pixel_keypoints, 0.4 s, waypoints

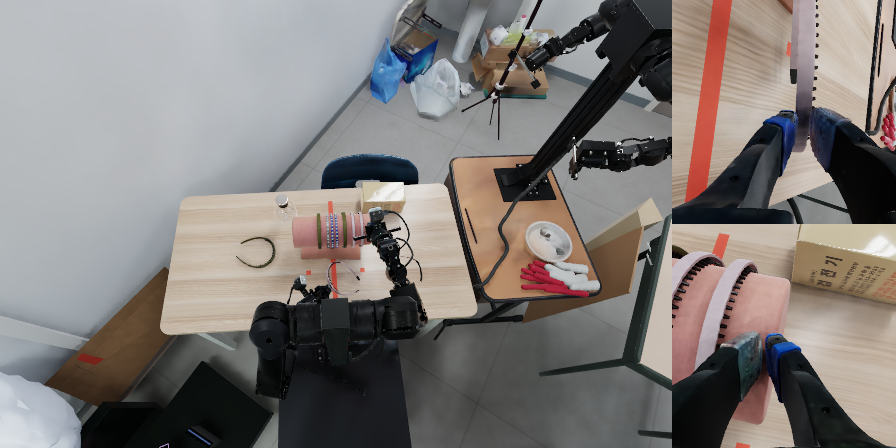R 125 0 1250, -19 -40 90, 97 -22 10, 2. L -22 228 1243, 57 -34 74, 55 -50 -66, 8. Camera 1316, -1 -46 -89

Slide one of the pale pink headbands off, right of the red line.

R544522502529504502538501503 L484621524507595517506598512
